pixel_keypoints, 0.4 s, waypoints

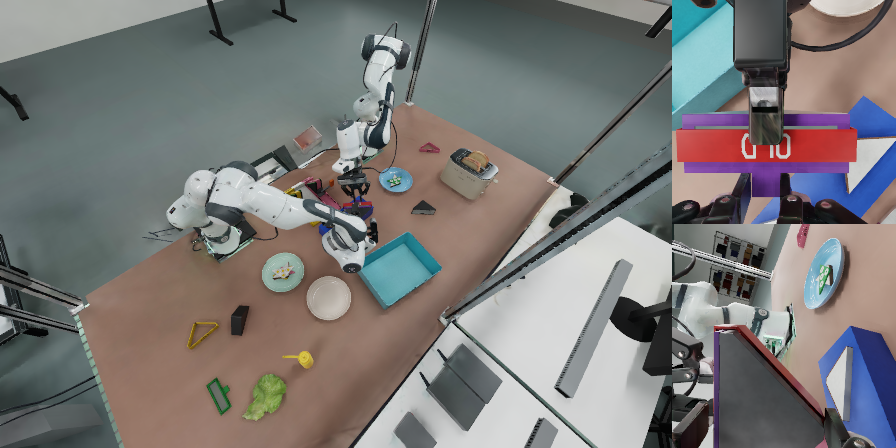R 100 -60 1223, 12 -63 77, 18 77 61, 83. L 101 -114 1230, 19 79 59, -98 8 20, 22. Camera 1204, 0 -55 -83

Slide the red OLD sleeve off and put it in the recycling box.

R520505501520467502523494501 L518430499519464498524464501
